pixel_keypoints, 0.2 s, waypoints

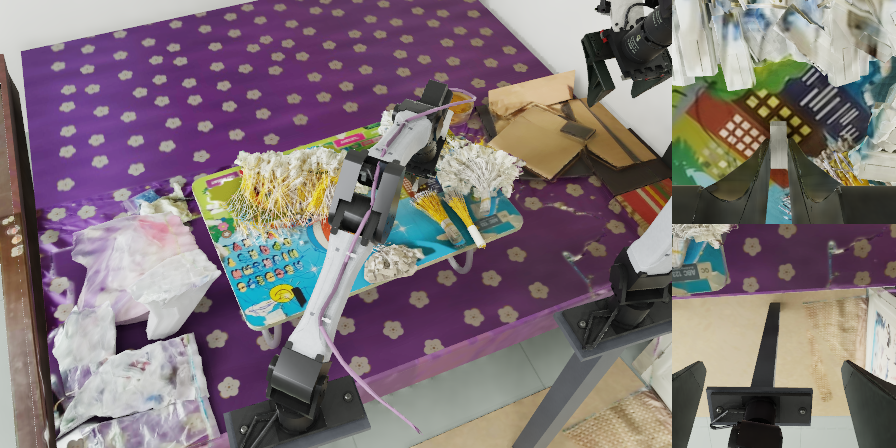R 485 -229 1049, -15 25 96, 95 -23 21, 87. L 178 -97 1306, 16 24 96, 92 31 -23, 10. Camera 977, 0 -63 -78

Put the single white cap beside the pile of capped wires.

R820253500 L576402501583432502573427501
